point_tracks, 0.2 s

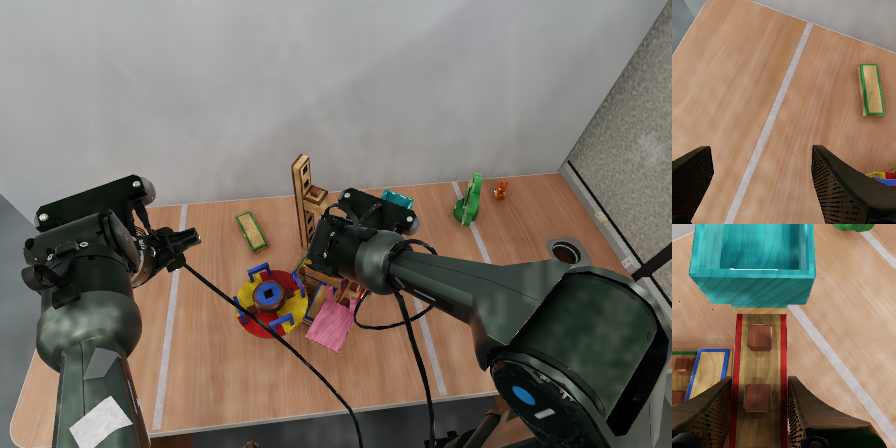R 58 60 648, 25 15 96, 89 36 -28, 31. L -264 55 527, -26 14 96, 87 -39 29, 63. Camera 657, 0 -60 -80
0: (356.8, 254.4, 0.533)
1: (357.0, 253.8, 0.655)
2: (385.0, 265.8, 0.641)
10: (117.4, 260.7, 0.413)
11: (172.2, 252.0, 0.540)
12: (110.1, 278.0, 0.515)

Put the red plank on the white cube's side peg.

0: (353.7, 254.5, 0.531)
1: (362.8, 256.3, 0.649)
2: (373.9, 261.0, 0.643)
10: (117.3, 260.7, 0.413)
11: (171.4, 252.2, 0.539)
12: (110.7, 277.6, 0.515)
